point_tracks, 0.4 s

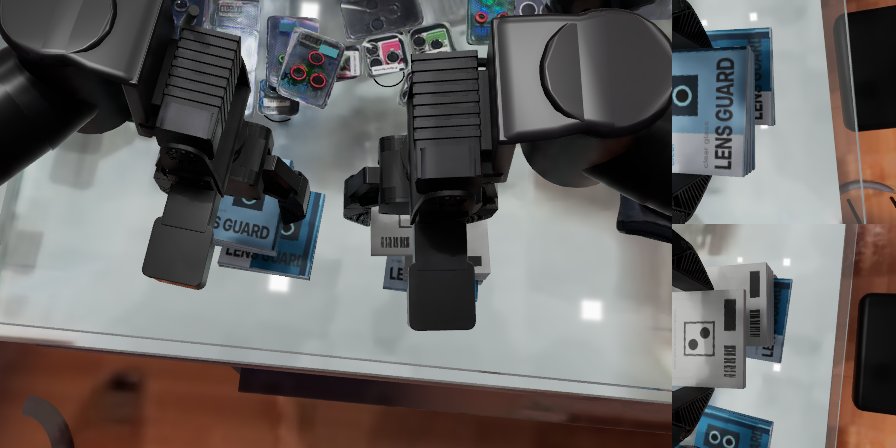R 75 -10 747, 1 20 98, -100 0 1, 84. L -98 -18 799, 1 29 96, -98 -19 7, 94. Camera 792, 0 -30 -95
0: (426.9, 182.0, 0.630)
1: (467.1, 213.2, 0.747)
2: (359.9, 213.2, 0.748)
10: (224.5, 163.4, 0.684)
11: (188.1, 195.8, 0.803)
12: (295.3, 216.7, 0.795)

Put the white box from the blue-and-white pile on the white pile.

0: (465.2, 198.8, 0.642)
1: (497.0, 226.3, 0.760)
2: (394.0, 227.2, 0.760)
10: (260.3, 185.8, 0.696)
11: (220.4, 214.7, 0.814)
12: (323.1, 235.7, 0.807)
